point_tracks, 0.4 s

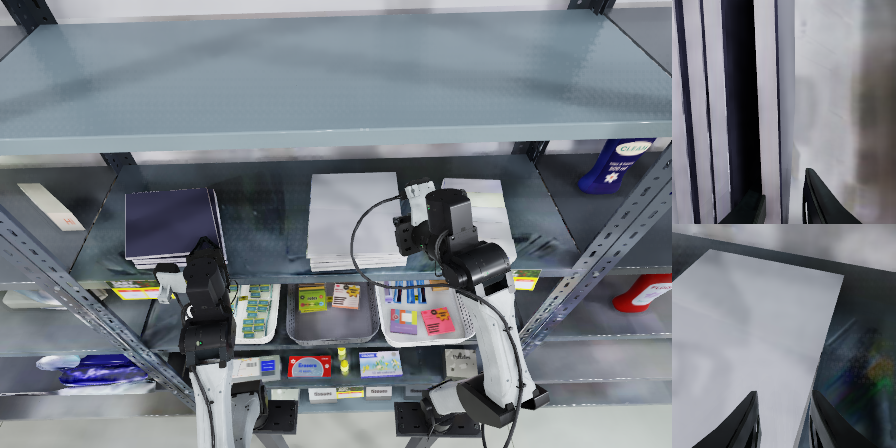R 138 -8 794, -30 -30 90, 93 -29 21, 30. L -281 46 831, -34 -62 71, -3 -75 -66, 19. Camera 1093, -2 -64 -77
0: (434.4, 239.9, 0.686)
1: (392.5, 223.4, 0.789)
2: (414.1, 216.5, 0.800)
10: (211.6, 286.3, 0.746)
11: (202.8, 238.9, 0.818)
12: (207.3, 252.0, 0.844)

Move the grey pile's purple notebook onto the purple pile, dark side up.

0: (434.5, 239.8, 0.686)
1: (392.4, 223.3, 0.789)
2: (414.2, 216.4, 0.800)
10: (206.1, 273.1, 0.725)
11: (201.5, 232.5, 0.814)
12: (206.5, 252.9, 0.838)
